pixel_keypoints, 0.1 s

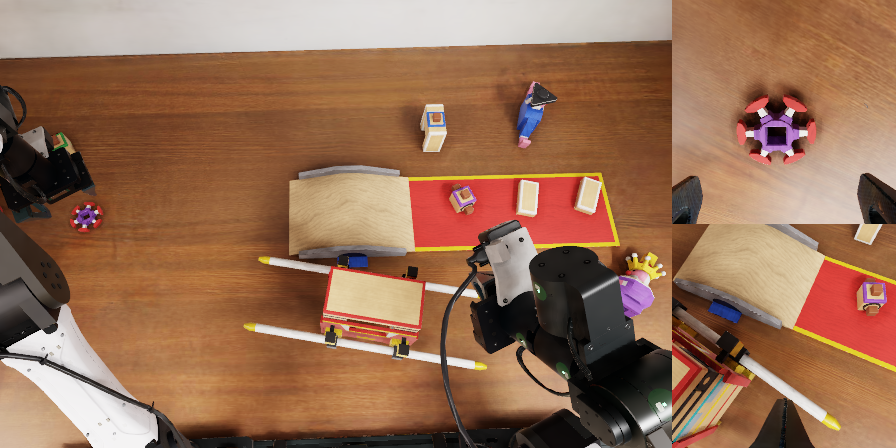R 178 71 603, -29 -28 92, 91 -39 16, 0. L -442 -38 790, 0 36 93, 86 -47 18, 76. Camera 793, 0 -36 -93

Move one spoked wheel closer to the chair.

R704651500633589501646579501 L192417507265447506206489504
